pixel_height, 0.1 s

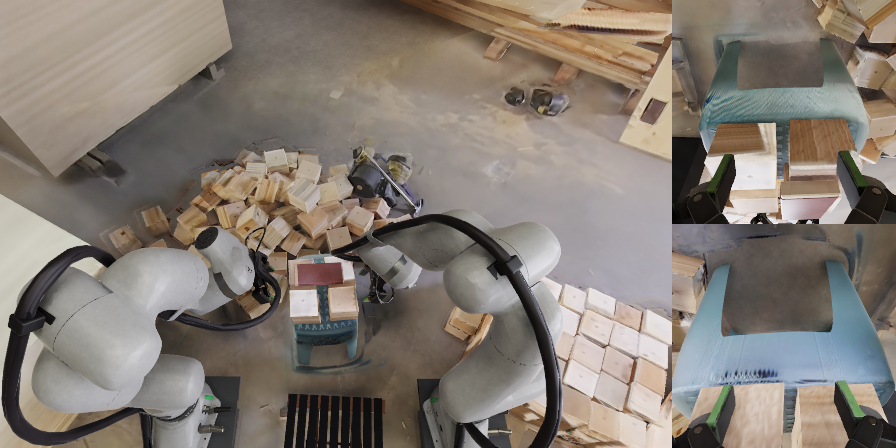R 116 1223 540, -42 90 -4, 10 0 -99, 91. L -174 1145 512, 36 93 5, -12 -1 99, 91. Camera 1244, 2 84 54, 100 -2 0

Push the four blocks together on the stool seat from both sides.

R363288021500500500501 L279292049500502495500
